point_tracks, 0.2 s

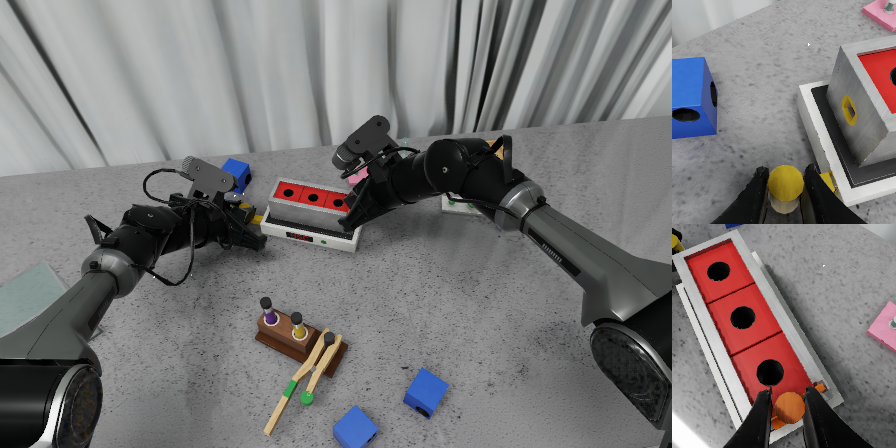R 31 -42 736, -51 10 86, 65 -61 46, 14. L -151 -21 791, 40 -22 89, 87 39 -29, 17. Camera 657, 0 -60 -80
0: (406.2, 182.4, 0.633)
1: (349.4, 202.9, 0.728)
2: (363.2, 190.0, 0.743)
10: (194.9, 227.9, 0.685)
11: (252.6, 215.3, 0.786)
12: (234.2, 206.6, 0.797)

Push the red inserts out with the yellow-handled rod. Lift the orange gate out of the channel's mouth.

0: (406.9, 179.5, 0.627)
1: (352.4, 197.9, 0.725)
2: (360.7, 190.1, 0.734)
10: (189.7, 227.4, 0.686)
11: (243.8, 212.8, 0.789)
12: (233.9, 208.1, 0.795)
